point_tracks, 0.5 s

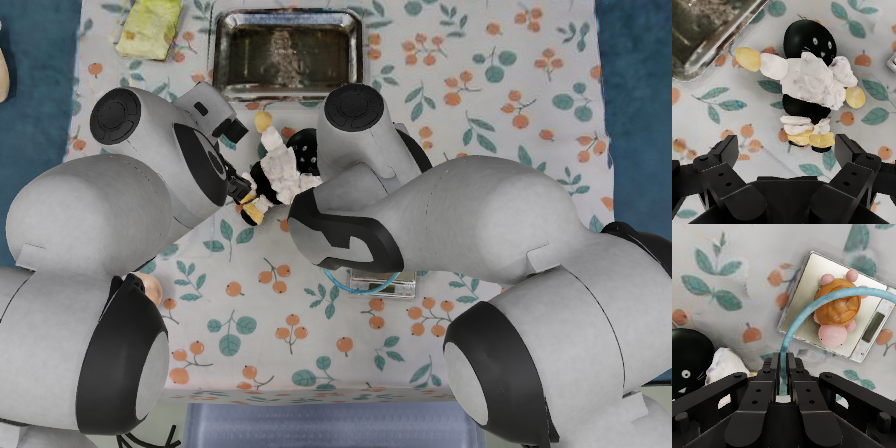R 18 -26 1269, -1 33 94, 30 90 -31, 6. L -167 -88 1261, 26 11 96, 66 70 -25, 85. Camera 1278, 0 -34 -94
0: (349.7, 176.5, 1.155)
1: (345.2, 199.3, 1.273)
2: (350.4, 214.5, 1.265)
10: (191.8, 150.7, 1.146)
11: (247.5, 189.8, 1.248)
12: (203.7, 142.2, 1.275)

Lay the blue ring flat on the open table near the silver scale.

0: (317.2, 209.5, 1.151)
1: (318.9, 231.2, 1.267)
2: (319.1, 243.8, 1.260)
10: (191.9, 150.9, 1.146)
11: (247.6, 190.0, 1.248)
12: (203.7, 142.4, 1.275)
